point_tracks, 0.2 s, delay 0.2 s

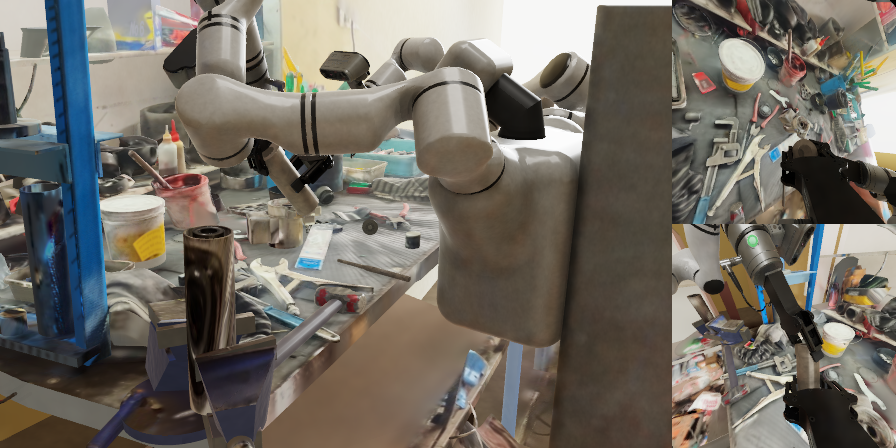R -74 -72 1167, -66 72 -24, -55 -24 80, 45. L -106 -109 1133, 10 58 81, 47 -74 48, 47. Camera 429, 0 -96 -30
0: (338.9, 131.8, 1.195)
1: (301.7, 184.9, 1.141)
2: (282.3, 177.4, 1.192)
10: (255.9, 103.6, 1.036)
11: (280.7, 142.9, 1.149)
12: (259.7, 171.6, 1.117)

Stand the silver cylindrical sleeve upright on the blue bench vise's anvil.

0: (339.0, 132.4, 1.195)
1: (304.7, 186.8, 1.134)
2: (280.0, 177.2, 1.199)
10: (255.9, 103.6, 1.036)
11: (273.8, 152.3, 1.138)
12: (266.8, 161.8, 1.127)
